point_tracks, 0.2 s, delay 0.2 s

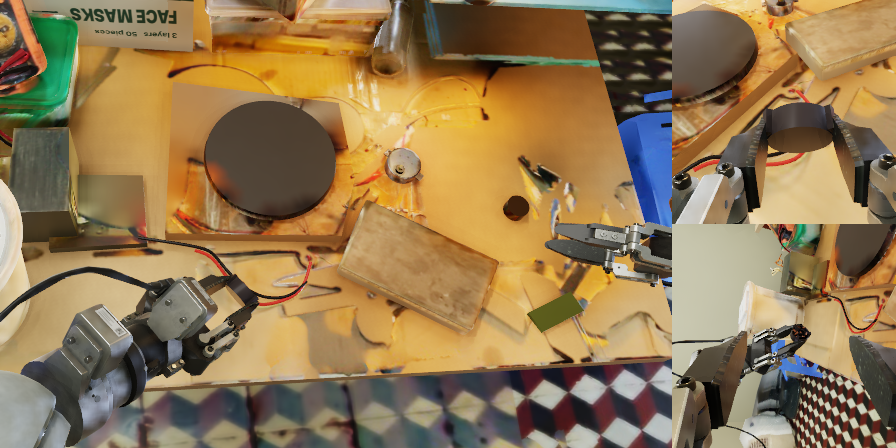R 225 15 726, -97 -19 18, 13 25 96, 61. L -103 75 772, 49 -26 83, 70 69 -19, 34. Camera 847, 18 -40 -90
0: (685.2, 262.1, 0.705)
1: (567.2, 228.7, 0.688)
2: (553.3, 247.6, 0.765)
10: (162.5, 338.5, 0.672)
11: (256.9, 312.5, 0.767)
12: (222.7, 276.3, 0.777)

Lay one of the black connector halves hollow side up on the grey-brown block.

0: (673.9, 262.1, 0.705)
1: (555.5, 229.1, 0.687)
2: (542.8, 248.0, 0.764)
10: (209.9, 321.8, 0.667)
11: (294.4, 288.2, 0.760)
12: (282.5, 274.0, 0.765)
